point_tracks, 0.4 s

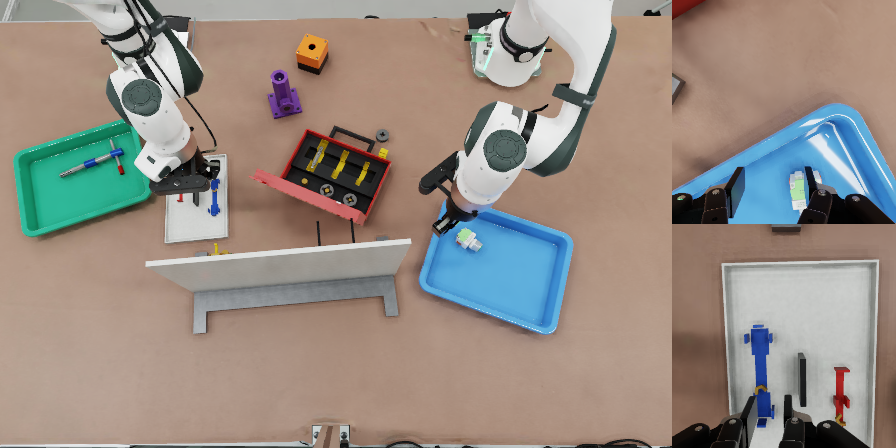R -341 -104 1078, 0 35 94, -99 10 -4, 27. L 272 1 1015, 1 34 94, 78 -59 21, 54. Camera 1043, -1 -33 -94
0: (186.2, 159.7, 0.966)
1: (211.0, 182.1, 1.079)
2: (192.6, 183.8, 1.077)
10: (463.5, 205.4, 0.902)
11: (460.7, 215.5, 1.022)
12: (438.4, 233.8, 1.007)

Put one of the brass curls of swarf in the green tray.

0: (194.3, 161.7, 0.982)
1: (218.8, 182.7, 1.096)
2: (200.5, 184.5, 1.095)
10: (433.5, 188.4, 0.894)
11: (436.9, 203.1, 1.012)
12: (409.5, 215.2, 1.003)
